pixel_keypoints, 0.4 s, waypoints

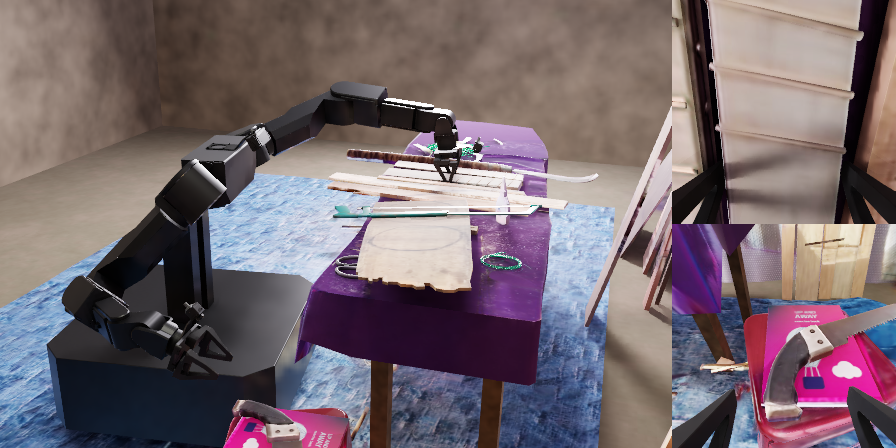R -238 290 1547, 90 43 -10, -25 32 -91, 74. L 339 -138 2240, 14 94 31, -28 34 -90, 79. Base. Camera 661, 0 -94 -34

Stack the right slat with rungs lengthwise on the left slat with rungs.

R334672500395693502375729498 L609372500610439498616424501 B500500500
